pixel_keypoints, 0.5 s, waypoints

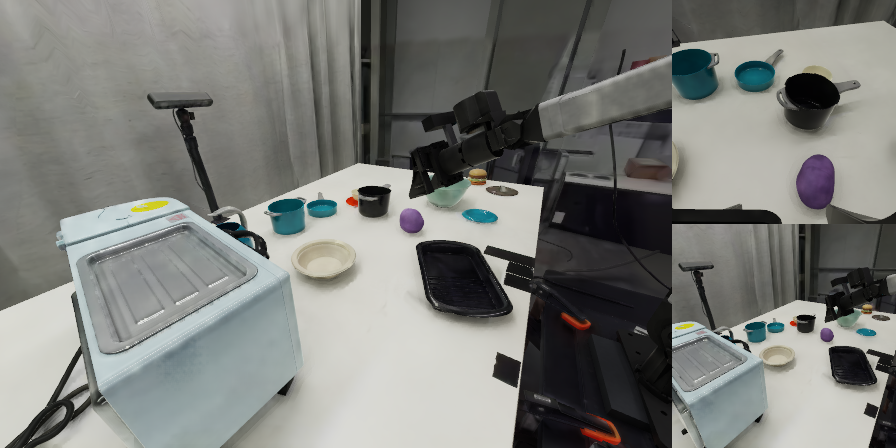R 219 -81 635, -46 14 88, 81 -32 48, 74. Camera 388, -5 -89 -46

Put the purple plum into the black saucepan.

R621447601572469599597459583
